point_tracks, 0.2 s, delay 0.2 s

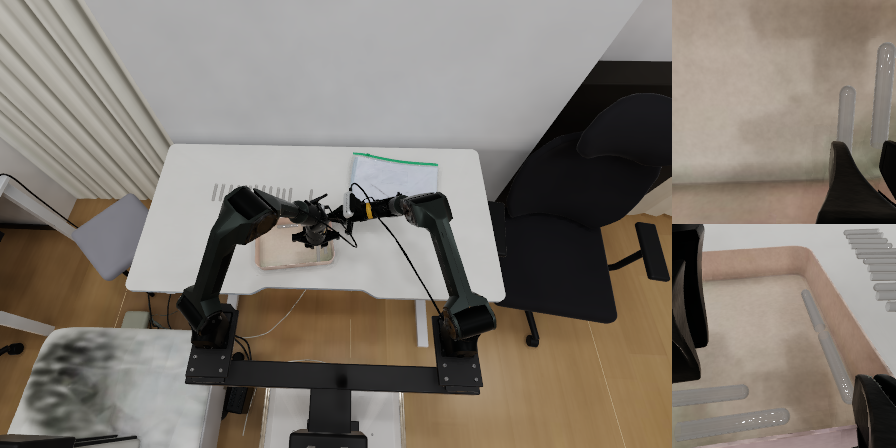R -24 -22 1202, -93 15 33, 3 -88 48, 4. L -63 67 1147, -2 40 92, 100 -5 5, 20. Camera 1106, -1 -47 -88
0: (362.9, 211.8, 1.162)
1: (328.9, 220.5, 1.196)
2: (329.2, 214.5, 1.207)
10: (315.3, 230.4, 1.037)
11: (322.7, 244.3, 1.148)
12: (310.4, 245.0, 1.146)

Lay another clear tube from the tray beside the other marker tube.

0: (363.0, 213.1, 1.165)
1: (329.5, 222.1, 1.202)
2: (329.8, 216.2, 1.213)
10: (316.8, 234.3, 1.051)
11: (323.7, 247.7, 1.162)
12: (311.9, 248.3, 1.161)
